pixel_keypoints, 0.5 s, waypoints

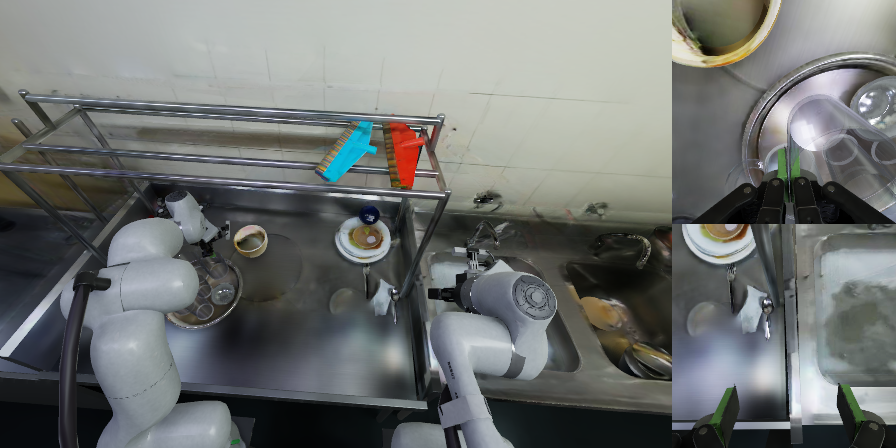R 316 197 769, 1 23 97, 100 5 -2, 87. L -521 127 1167, 0 64 77, 30 74 -61, 4. Camera 1096, 2 -67 -74

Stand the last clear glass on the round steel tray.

R633607500593604500634608500 L368523513378549516377546509
